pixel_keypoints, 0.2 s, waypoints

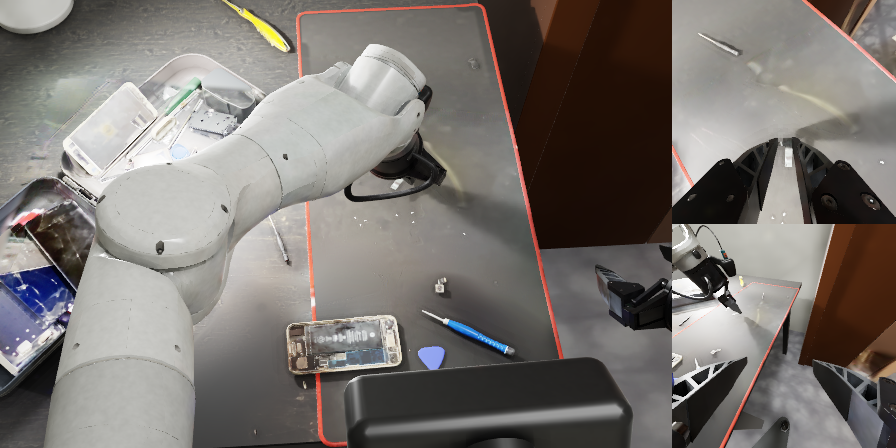R 339 49 882, -29 -35 89, 94 -29 19, 80. L 86 -71 1071, 21 23 95, 81 50 -30, 16. Camera 910, 0 -52 -86

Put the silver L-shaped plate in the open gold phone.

L552368487576420489556403488
